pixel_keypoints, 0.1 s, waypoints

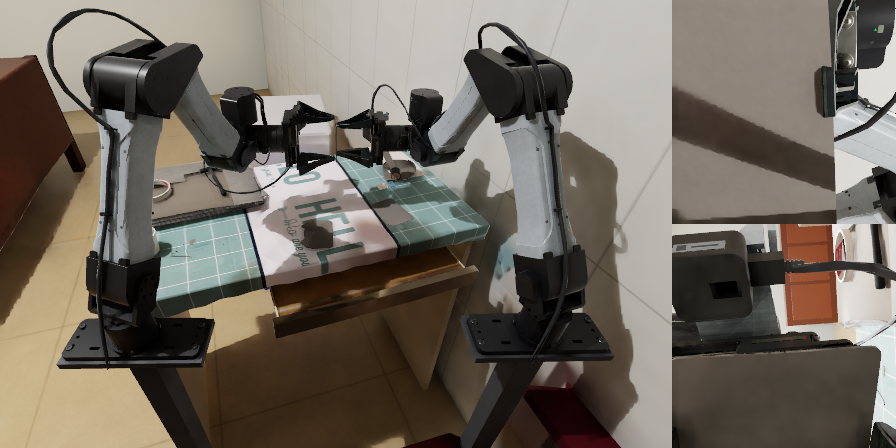R 14 -186 821, -100 0 3, 2 82 57, 63. L -17 -177 780, 100 -1 2, 1 -78 -62, 90. Camera 521, 1 -79 -62

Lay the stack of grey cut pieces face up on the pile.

R559368491504344486504392486 L438378512495338511495414513
